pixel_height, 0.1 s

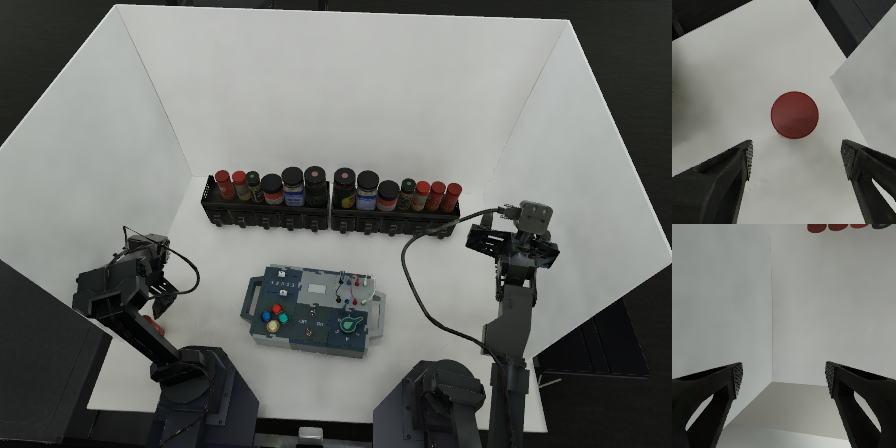R 345 634 416, 29 31 90, -95 0 31, 66. L -493 962 354, -31 82 -48, -84 0 55, 66. Camera 1096, 0 84 54, 100 0 0

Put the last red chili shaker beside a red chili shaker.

R509219462500500500501 L148310126500500500501
